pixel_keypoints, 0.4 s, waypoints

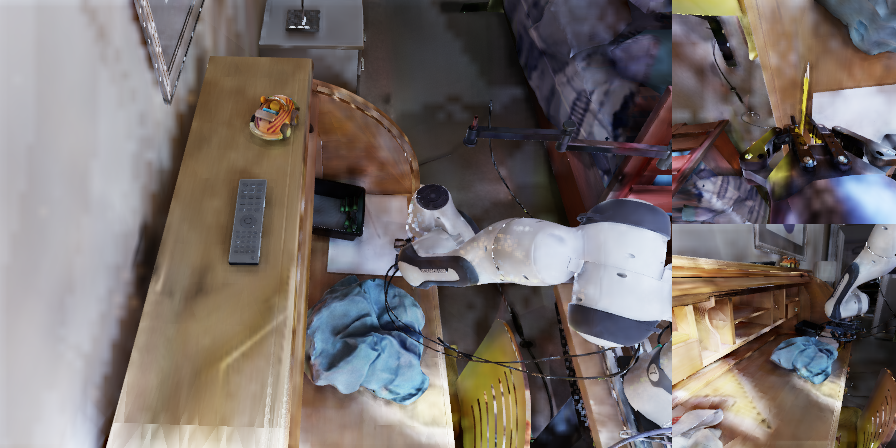R 215 92 1441, 5 43 90, -99 -12 11, 20. Camera 1209, 1 -62 -79

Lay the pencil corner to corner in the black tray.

R585527507589557507571553507
